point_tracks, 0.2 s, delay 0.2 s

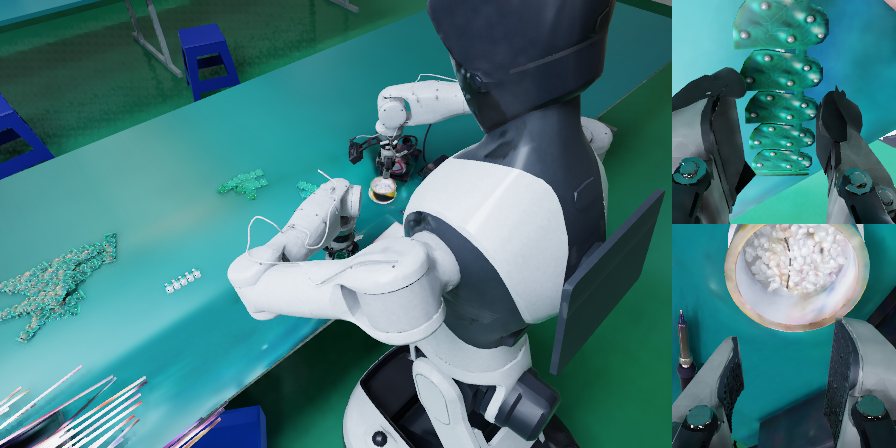R 161 -170 1319, 1 65 76, -1 -76 65, 40. L 15 103 1160, 2 65 76, 99 8 -9, 31. Camera 999, 0 -65 -76
0: (388.7, 142.5, 1.228)
1: (386.2, 178.3, 1.299)
2: (384.6, 166.0, 1.338)
10: (340.7, 233.2, 1.069)
11: (349.9, 260.4, 1.158)
12: (332.3, 258.9, 1.162)

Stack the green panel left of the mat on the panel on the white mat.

0: (388.7, 142.5, 1.228)
1: (386.2, 178.4, 1.299)
2: (384.6, 165.9, 1.338)
10: (362.0, 225.7, 1.086)
11: (366.9, 254.3, 1.172)
12: (353.8, 250.4, 1.182)
